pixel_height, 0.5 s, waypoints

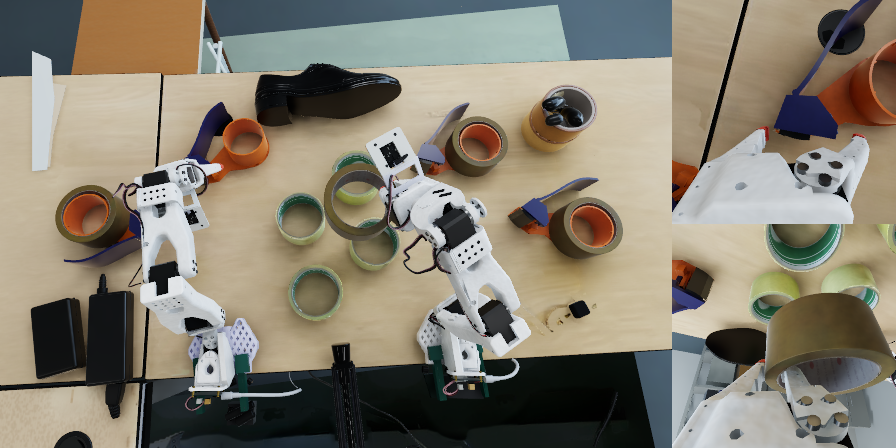R 76 512 188, -31 78 55, -86 1 -50, 8. L -250 644 264, -13 90 42, 96 0 29, 67. Camera 696, 2 96 26, 100 -2 0

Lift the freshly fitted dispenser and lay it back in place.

R384191184500500500492 L190174043499500500501
